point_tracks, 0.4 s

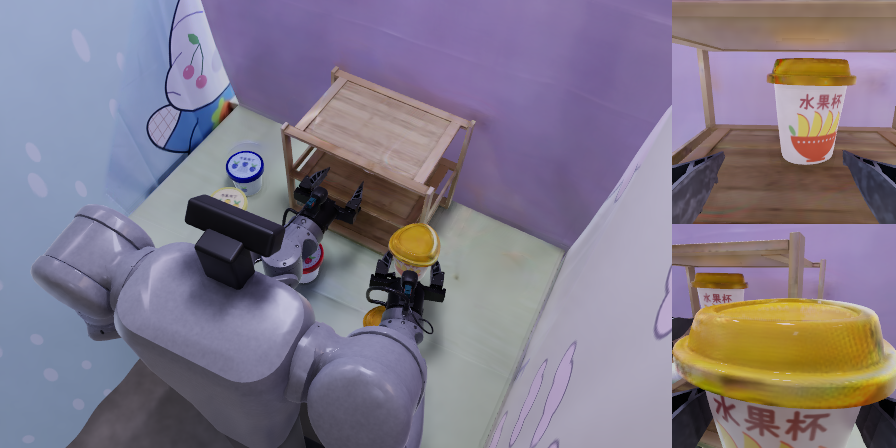R 153 59 1067, 23 -74 63, 97 19 -14, 74. L 18 -97 1172, 47 -70 53, 88 39 -27, 82. Camera 1107, 0 -56 -83
0: (403.8, 303.5, 0.991)
1: (389.9, 248.8, 1.073)
2: (436.6, 258.2, 1.061)
10: (317.4, 218.1, 1.108)
11: (365.2, 188.3, 1.158)
12: (323.9, 171.3, 1.186)

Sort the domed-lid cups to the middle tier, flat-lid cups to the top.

0: (380.3, 285.4, 0.992)
1: (369.8, 231.8, 1.072)
2: (413.2, 240.6, 1.061)
10: (293.7, 232.6, 1.099)
11: (339.5, 199.9, 1.157)
12: (296.6, 185.4, 1.180)
